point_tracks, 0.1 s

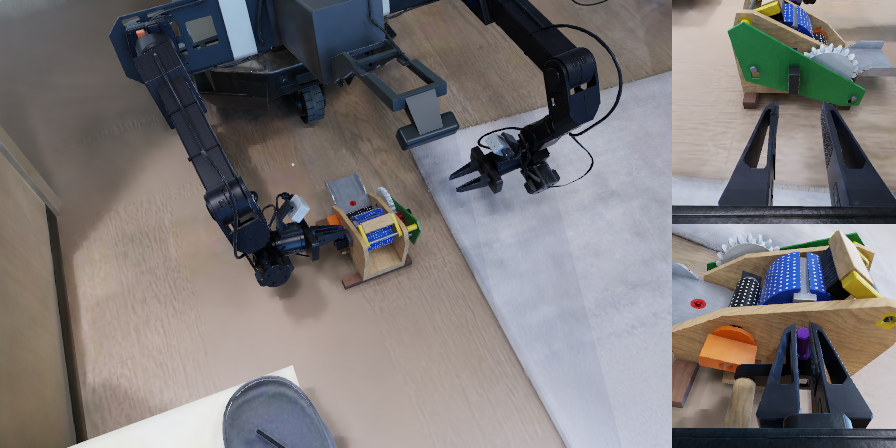R 2 12 1160, 93 -21 31, 38 57 -73, 9. L 273 -95 1193, -91 41 -5, -38 -79 48, 26. Camera 1129, 0 -52 -86
0: (284.4, 242.1, 1.123)
1: (334.6, 225.8, 1.171)
2: (339.7, 233.6, 1.150)
10: (506.1, 159.9, 1.198)
11: (453.0, 173.8, 1.204)
12: (463.2, 189.5, 1.181)

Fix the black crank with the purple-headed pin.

0: (284.5, 242.9, 1.125)
1: (335.0, 227.8, 1.172)
2: (339.2, 234.3, 1.155)
10: (506.1, 159.9, 1.198)
11: (452.8, 173.7, 1.204)
12: (463.3, 189.8, 1.181)
